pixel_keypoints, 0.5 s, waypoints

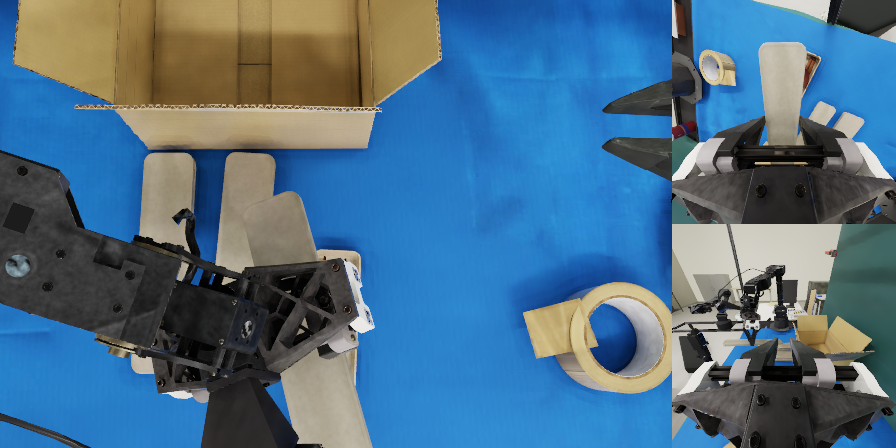R 182 -61 385, -100 -5 -1, 5 -98 21, 16. L -24 95 490, 35 30 89, -90 38 22, 54. Camera 681, 2 -21 -98

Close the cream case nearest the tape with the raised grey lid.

R911368500791400499788308501 L471689713439688670505691708
